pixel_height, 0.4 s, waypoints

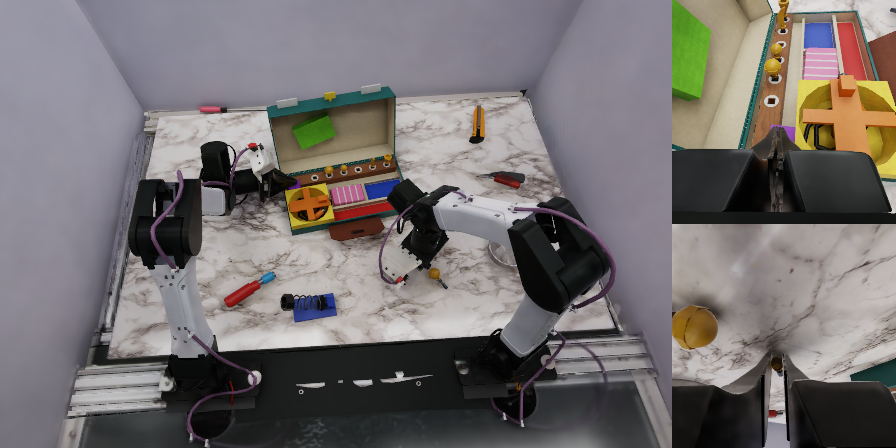R 209 872 415, 6 100 3, -75 3 66, 11. L -125 830 579, 94 15 30, 30 8 -95, 0. Camera 890, -1 88 48, 100 2 0

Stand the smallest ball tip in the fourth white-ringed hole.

R429231078502522526489 L291186047491498500500
